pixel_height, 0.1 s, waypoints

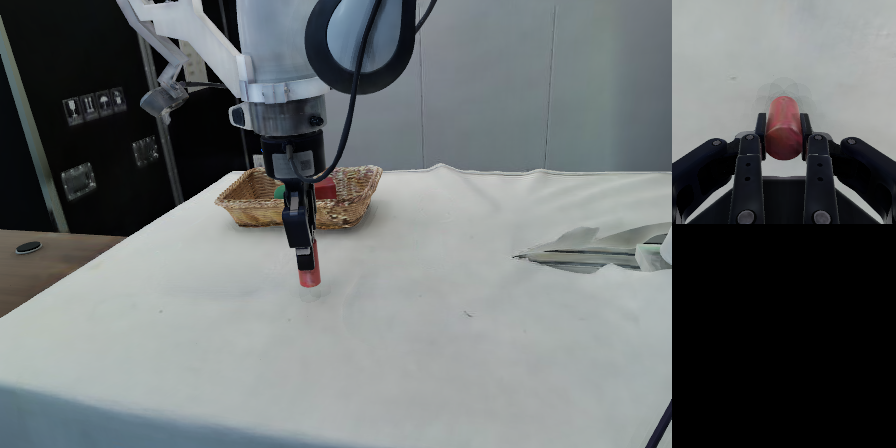R -65 287 601, 0 100 1, 4 -1 100, 29. Camera 352, -3 38 92, 100 9 0

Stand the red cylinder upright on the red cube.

R309213109498500500471
